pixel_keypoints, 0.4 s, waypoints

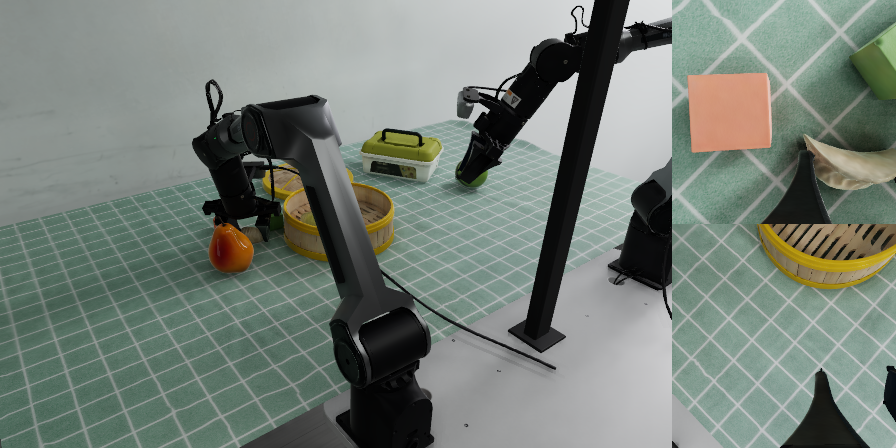R 228 -92 908, -47 73 49, 20 -46 87, 37. L -164 18 1010, 13 67 73, 98 2 -19, 52. Camera 511, 0 -88 -47

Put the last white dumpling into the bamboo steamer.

R673336500630432497629412502 L398404472430474480397472478
